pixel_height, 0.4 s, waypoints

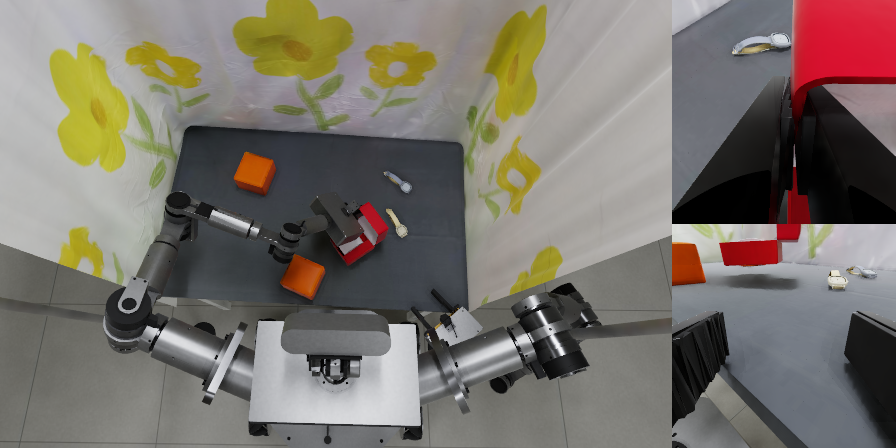R 264 1279 155, -62 14 77, 78 0 63, 72. L 72 1168 410, 62 67 41, 56 -1 -83, 2. Camera 1301, 0 95 30, 100 0 0

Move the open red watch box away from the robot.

R425302022500500500499 L355207132500492500498
